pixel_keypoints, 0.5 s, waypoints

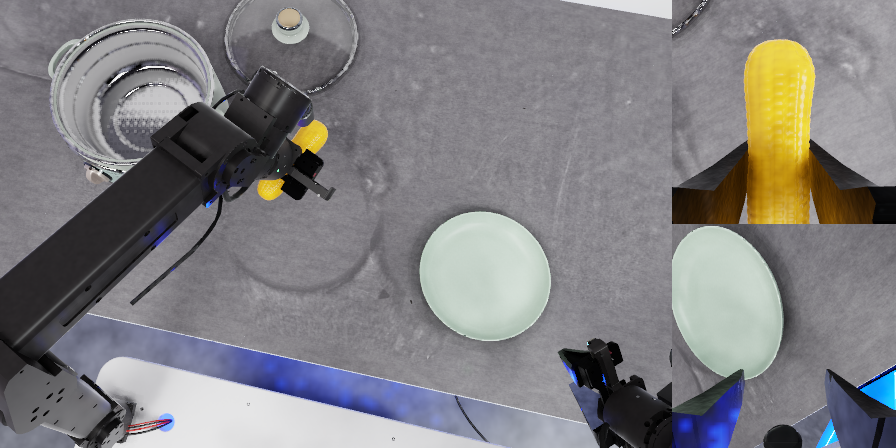R 300 189 656, -24 -20 95, 41 87 28, 51. L -60 -87 710, 23 -8 97, 80 58 -15, 33. Camera 806, 0 -26 -96

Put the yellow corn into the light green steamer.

R810800500725686499741755501 L296294471350316482337308474
